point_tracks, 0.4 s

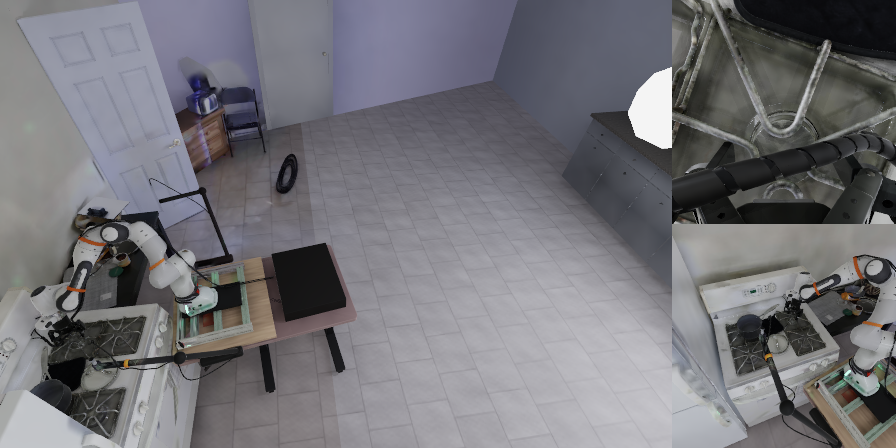R -1382 613 1861, 12 85 51, -88 33 -34, 89. Camera 1767, 0 -71 -70
0: (62.1, 324.2, 1.800)
1: (85.5, 335.8, 1.880)
2: (62.1, 344.9, 1.843)

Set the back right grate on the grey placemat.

0: (62.3, 323.7, 1.800)
1: (85.6, 335.1, 1.881)
2: (62.3, 344.2, 1.844)
